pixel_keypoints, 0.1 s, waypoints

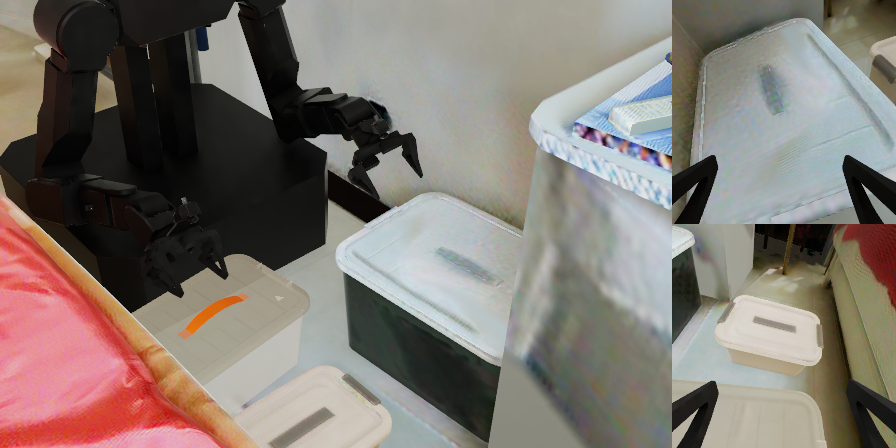R -235 100 1455, 63 72 -30, -64 25 -73, 100. L 123 -82 1670, 50 83 -25, -86 45 -23, 99. Camera 1263, 0 -81 -59

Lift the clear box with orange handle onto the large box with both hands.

R303530499368583504319628513 L518375460509471464564451471
